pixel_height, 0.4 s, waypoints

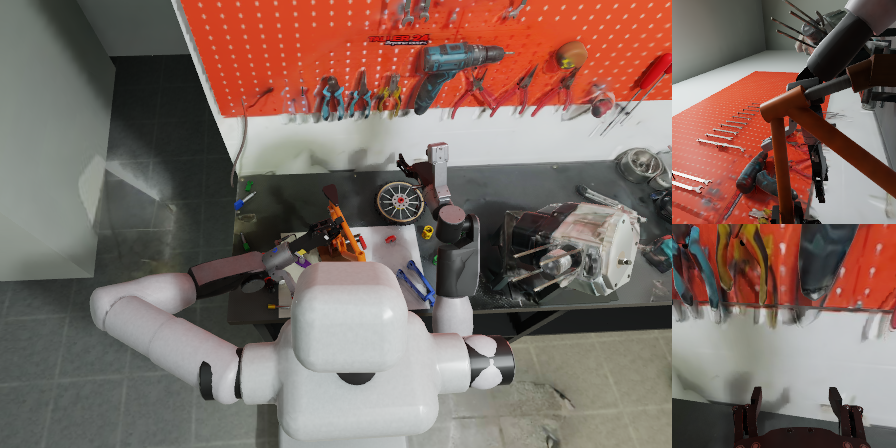R 223 911 700, -19 25 95, 98 2 19, 70. L 16 887 476, 86 -35 38, 36 93 5, 15. Camera 1152, 1 88 47, 100 -1 0

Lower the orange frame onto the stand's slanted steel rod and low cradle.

L342224266509502503485
